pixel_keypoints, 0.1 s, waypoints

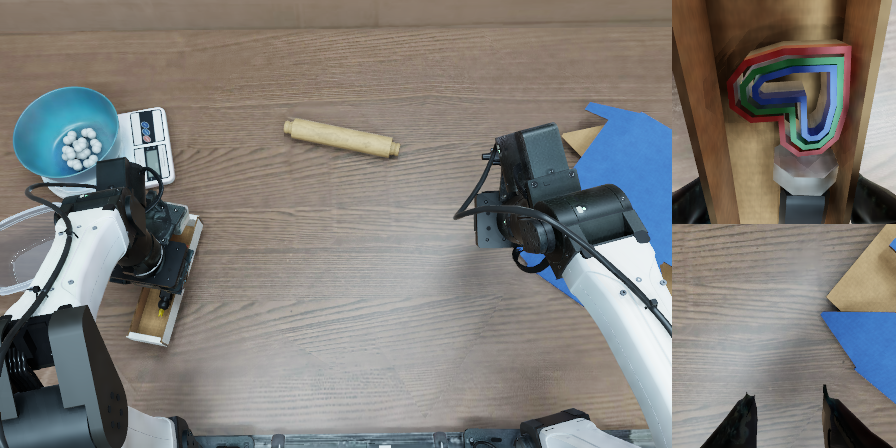R 219 -10 757, 0 -5 100, 100 -3 0, 29. L -265 83 876, 2 38 92, 98 16 -9, 54. Camera 900, -1 -36 -93

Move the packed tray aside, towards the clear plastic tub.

R694496500643489500682488500 L286552503337591505294590500
